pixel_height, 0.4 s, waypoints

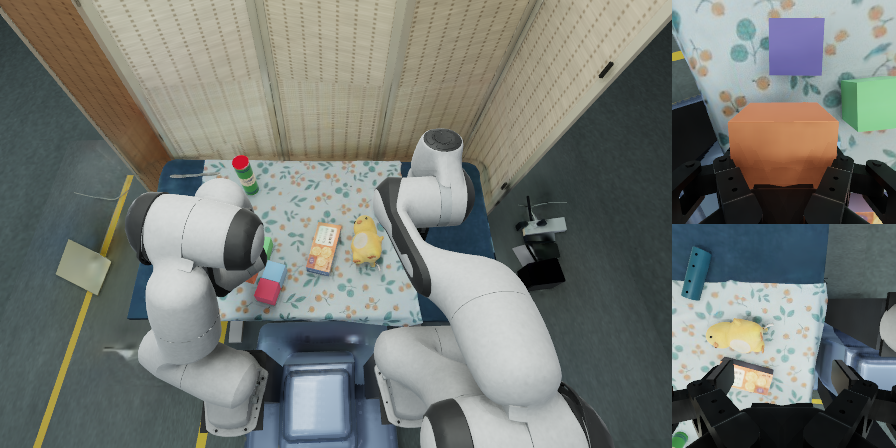R 211 835 431, 3 100 -1, 5 -1 -100, 85. L -294 1170 423, -2 100 -2, 27 2 96, 61. Camera 1340, 1 89 45, 100 -1 0

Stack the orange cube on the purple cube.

L227260156503501499460
